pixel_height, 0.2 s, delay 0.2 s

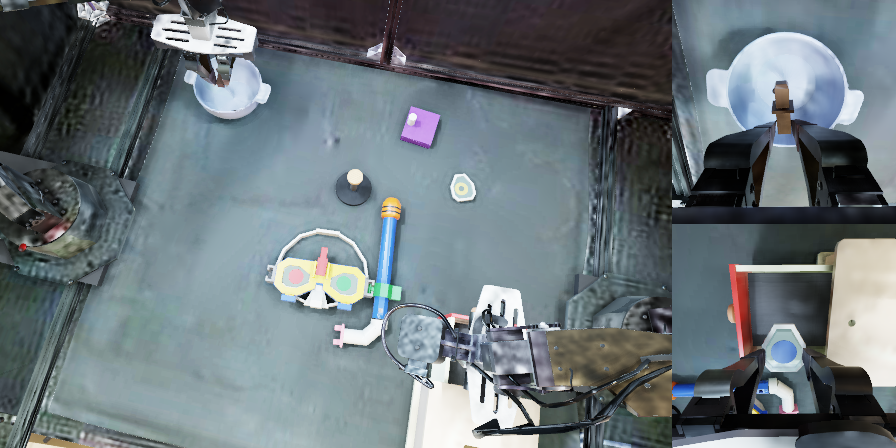R 189 591 -13, 1 100 0, -19 1 -98, 33. L -193 639 432, -1 100 0, 99 1 -14, 11. Camera 727, 1 96 27, 100 -1 0

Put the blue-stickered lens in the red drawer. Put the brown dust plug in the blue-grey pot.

R472353119499499501467 L223085069500501499489
